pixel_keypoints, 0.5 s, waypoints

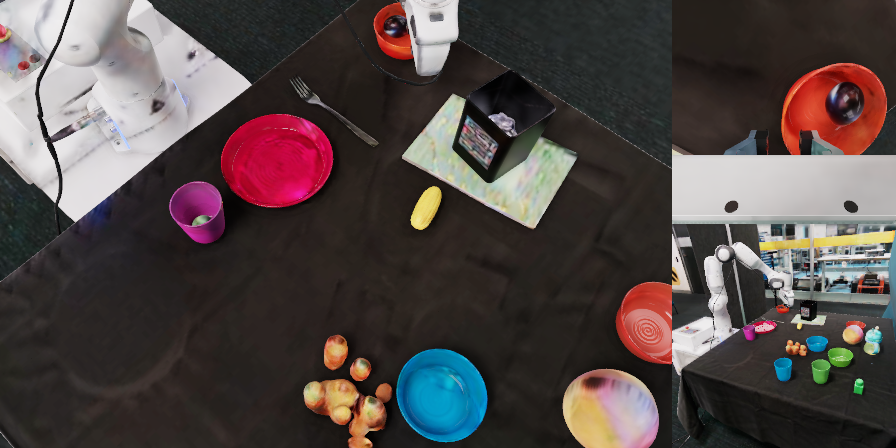R 138 -329 955, -3 25 97, -13 -96 25, 26. Camera 775, 0 -46 -89

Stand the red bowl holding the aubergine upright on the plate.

R585179546575256541572226539
